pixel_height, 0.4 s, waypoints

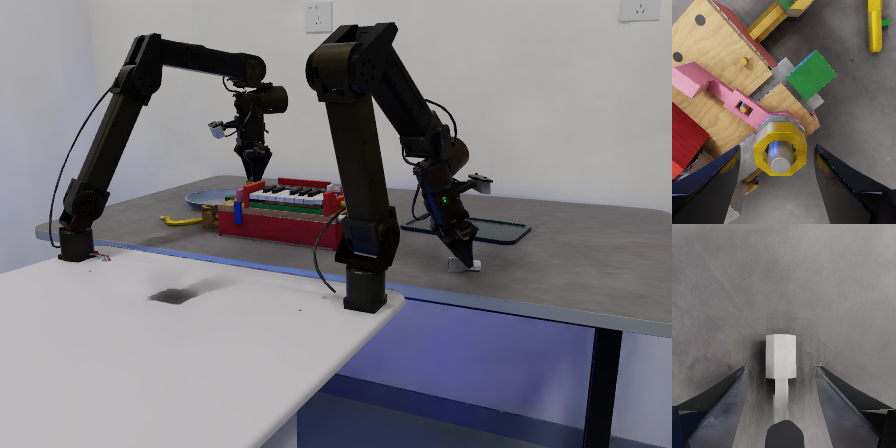R 228 344 1041, 39 92 5, 9 1 -100, 44. L -193 255 1380, 0 100 0, -40 0 92, 48. Camera 371, 0 26 97, 100 1 0

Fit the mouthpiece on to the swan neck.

R466263016501499499499 L254182107501500500499
